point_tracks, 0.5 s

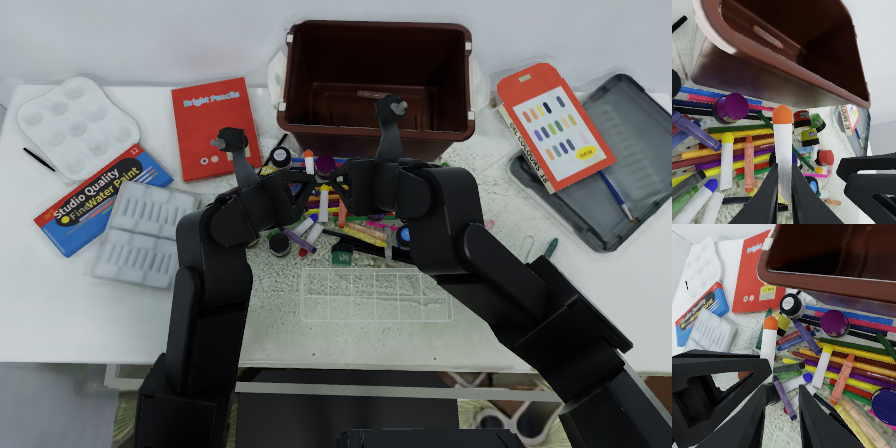R 8 -61 639, -61 -17 78, 80 -11 60, 22. L -41 -58 665, 63 -40 67, 68 -14 -72, 8. Camera 731, 1 -33 -94
0: (406.1, 189.4, 0.545)
1: (329.6, 179.8, 0.626)
2: (354.0, 178.1, 0.651)
10: (242.4, 215.7, 0.585)
11: (313.6, 180.6, 0.655)
12: (300.7, 184.7, 0.675)

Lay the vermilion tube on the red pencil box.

0: (431.1, 202.9, 0.545)
1: (358.9, 203.4, 0.638)
2: (381.9, 190.4, 0.656)
10: (213.9, 176.8, 0.595)
11: (273.0, 158.9, 0.692)
12: (260.8, 161.9, 0.703)
